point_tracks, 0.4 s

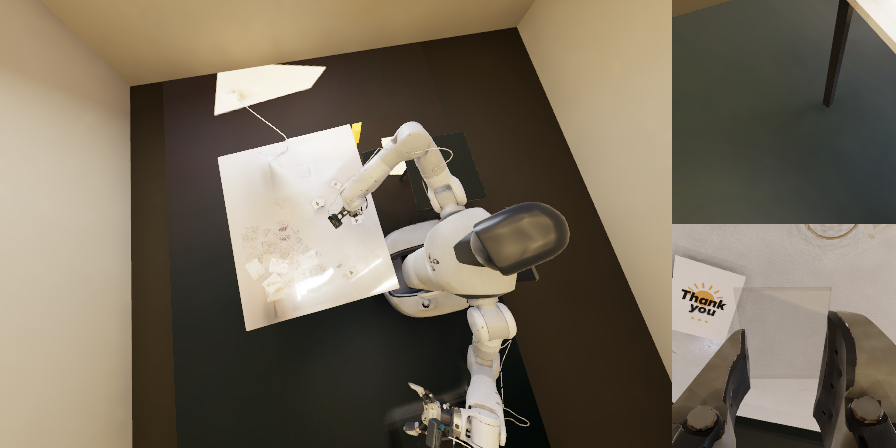R 70 -59 1299, 0 22 98, -58 -80 18, 28. L 230 611 869, -94 -12 31, 19 -96 22, 126. Camera 1307, 0 -23 -97
0: (351.1, 205.4, 1.182)
1: (352.6, 216.1, 1.294)
2: (347.0, 208.6, 1.303)
10: (442.0, 416.9, 0.832)
11: (406.9, 380.9, 0.885)
12: (401.1, 428.8, 0.853)

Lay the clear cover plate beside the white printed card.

0: (355.1, 198.4, 1.190)
1: (354.6, 209.3, 1.303)
2: (352.1, 202.6, 1.311)
